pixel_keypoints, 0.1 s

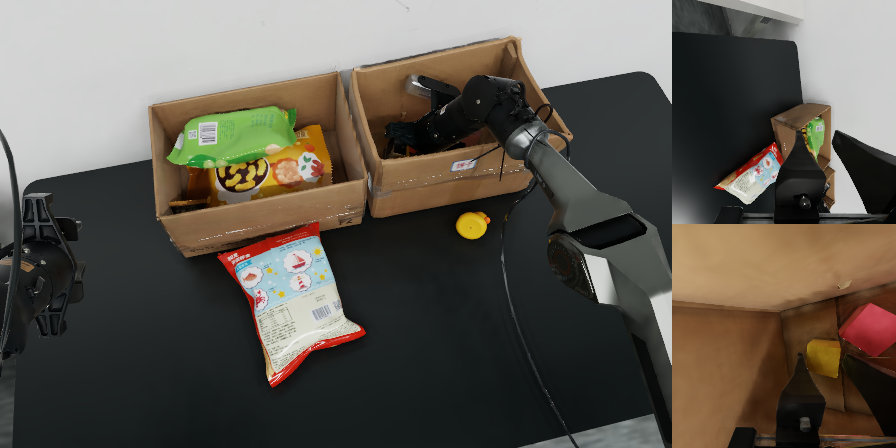R 115 -118 908, -44 24 87, 90 18 40, 50. L -299 25 590, -13 -24 96, 2 -97 -24, 39. Camera 800, 0 -45 -89

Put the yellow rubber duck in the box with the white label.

R609353494547387493583402496 L188589500233492499238574501
